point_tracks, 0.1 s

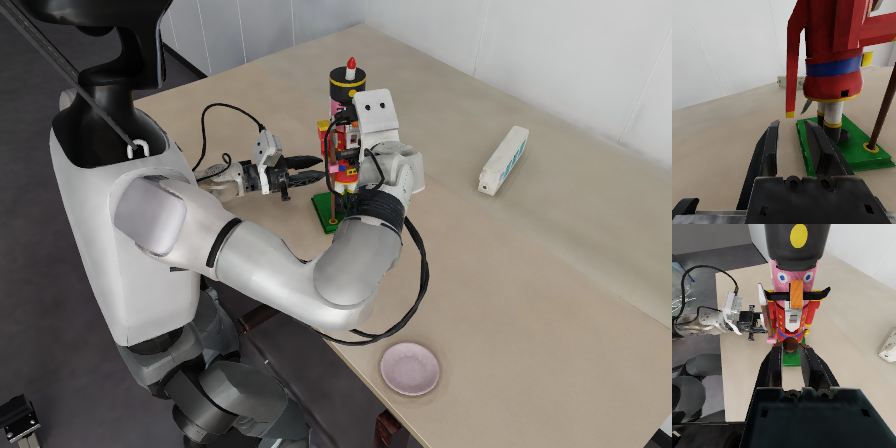R 35 -103 759, -24 -20 95, 96 -19 21, 18. L -32 -103 923, 96 -18 20, 26 80 -55, 27. Camera 624, 0 -73 -69
0: (386.3, 161.9, 0.645)
1: (347.4, 157.5, 0.755)
2: (371.1, 153.4, 0.763)
10: (253.2, 178.3, 0.899)
11: (321.7, 177.4, 0.910)
12: (315.5, 158.4, 0.936)

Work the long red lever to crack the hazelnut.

0: (386.3, 157.9, 0.642)
1: (351.6, 152.3, 0.753)
2: (367.1, 149.4, 0.758)
10: (253.2, 178.3, 0.899)
11: (321.7, 177.7, 0.909)
12: (315.3, 158.1, 0.936)
